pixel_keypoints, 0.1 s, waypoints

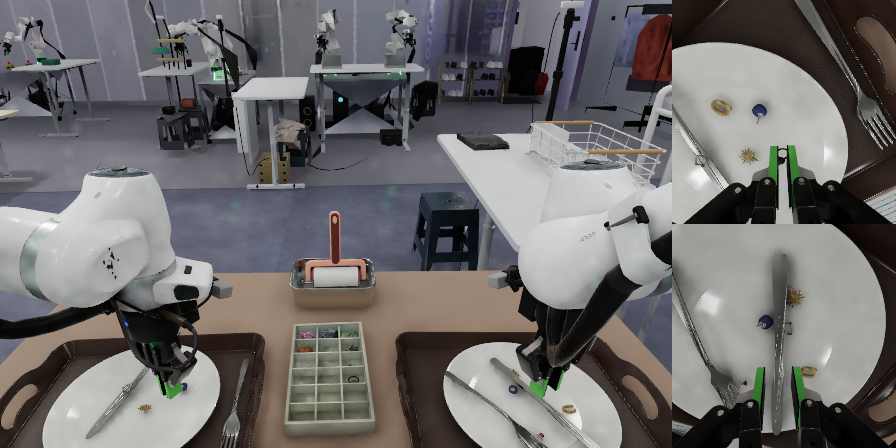R 320 243 659, 1 90 44, 91 -19 37, 28. L -255 249 663, 1 90 44, 82 25 -52, 11. Camera 572, -1 -90 -44

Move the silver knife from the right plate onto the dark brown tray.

R726643500698743501718730499 L317629481337729486328721478
